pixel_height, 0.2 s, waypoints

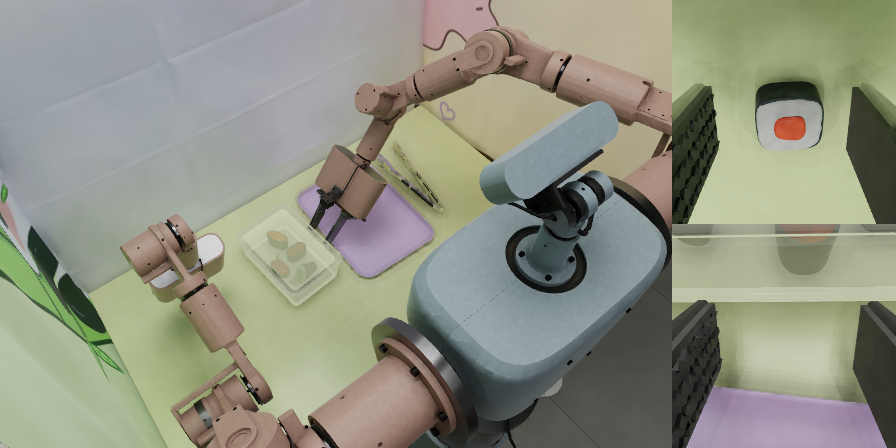R -30 1141 779, -46 77 -44, -66 3 75, 46. L -302 1138 628, -16 97 20, -79 0 -61, 45. Camera 1180, 0 82 57, 100 0 0

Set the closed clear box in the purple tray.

R322232039500499500501 L200288044500522497501
